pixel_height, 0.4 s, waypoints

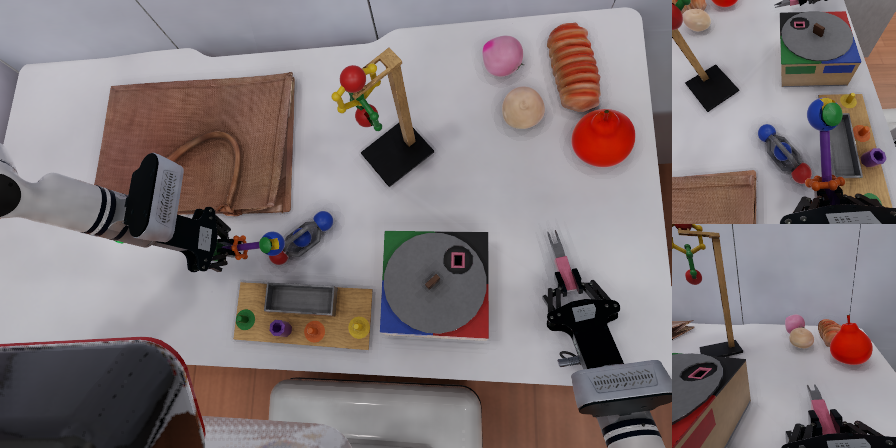R 154 785 115, -16 38 91, 99 0 17, 16. L -317 704 168, 42 90 -3, -6 -1 -100, 9. Camera 831, -21 94 26, 98 22 0

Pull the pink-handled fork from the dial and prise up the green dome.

R568282029500502502484 L231248127500500500491
